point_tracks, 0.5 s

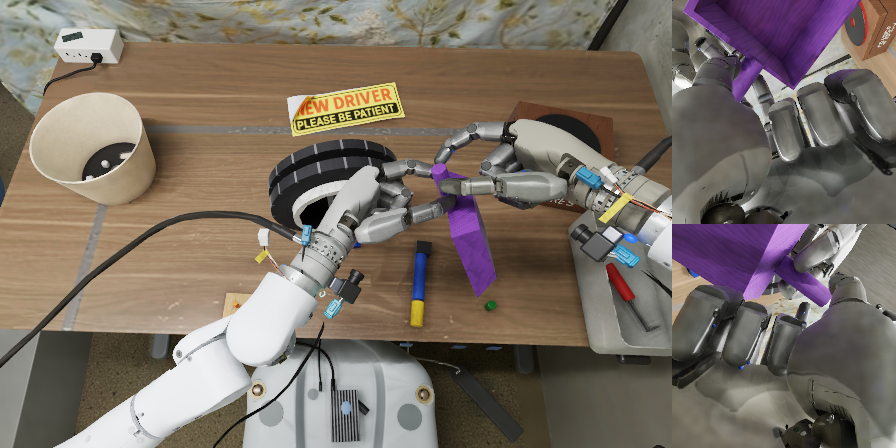R 131 -60 512, -89 27 36, -5 74 -67, 32, tips -37 -152 234, -34 -193 235, -9 -152 134, 12 -153 130, 32 -156 123. L 139 -39 533, 100 0 -7, 5 -74 67, 15, tips -50 156 225, -51 182 227, -23 155 128, -2 156 126, 18 165 120. Camera 823, 0 -41 -91
0: (554.5, 139.5, 0.469)
1: (443.3, 159.6, 0.529)
2: (448.7, 188.7, 0.494)
3: (-0.037, -0.152, 0.234)
4: (-0.034, -0.193, 0.235)
5: (-0.009, -0.152, 0.134)
6: (0.012, -0.153, 0.130)
7: (0.032, -0.156, 0.123)
10: (351.1, 192.7, 0.542)
11: (446.2, 182.7, 0.545)
12: (449.8, 202.1, 0.521)
13: (-0.050, 0.156, 0.225)
14: (-0.051, 0.182, 0.227)
15: (-0.023, 0.155, 0.128)
16: (-0.002, 0.156, 0.126)
17: (0.018, 0.165, 0.120)

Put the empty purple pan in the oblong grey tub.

0: (548.2, 142.3, 0.472)
1: (439.8, 170.6, 0.521)
2: (441.8, 181.6, 0.507)
3: (-0.032, -0.160, 0.231)
4: (-0.031, -0.184, 0.232)
10: (351.1, 192.8, 0.541)
11: (447.0, 186.7, 0.540)
12: (449.0, 197.9, 0.526)
